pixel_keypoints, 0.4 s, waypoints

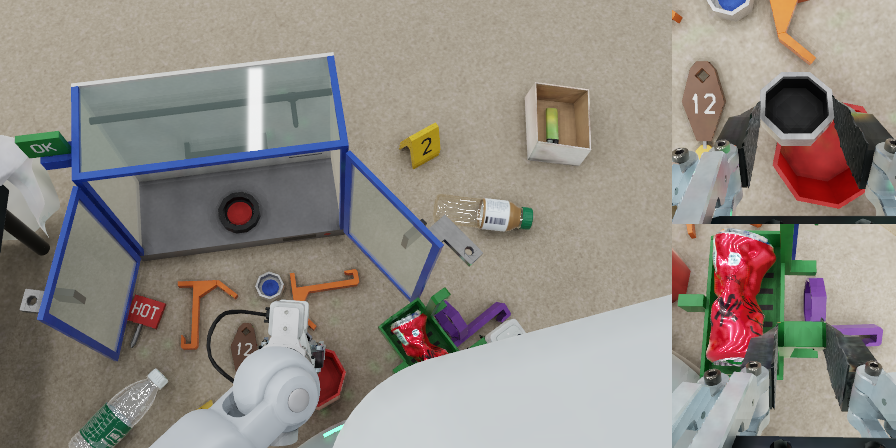R 204 176 990, -33 -15 93, 82 -54 20, 27. L -61 186 1072, 2 -1 100, 100 7 -2, 46. Camera 1172, 0 -35 -94

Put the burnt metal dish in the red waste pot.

R689726500635688503646676497 L470733477483717480470714479
